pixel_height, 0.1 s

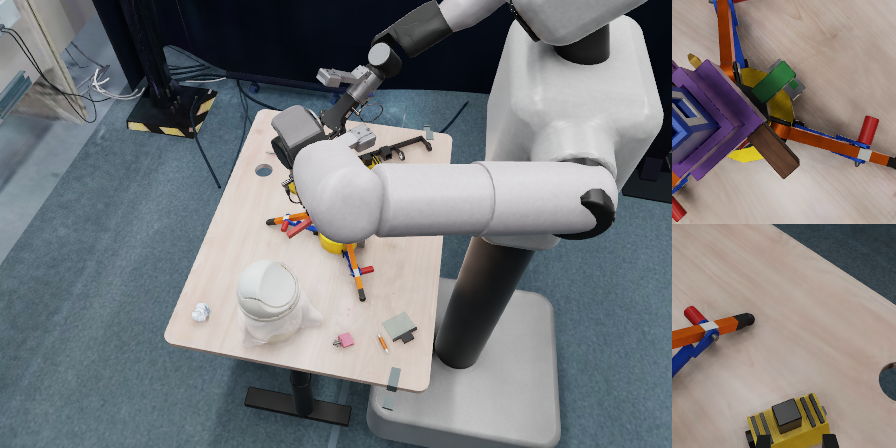R -43 968 989, -64 62 -46, -55 5 83, 28. L -43 889 686, 6 99 13, 59 7 -80, 22. Camera 1121, 0 80 60, 100 0 0

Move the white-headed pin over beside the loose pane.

R314141129501512497501 L316218228503510503490
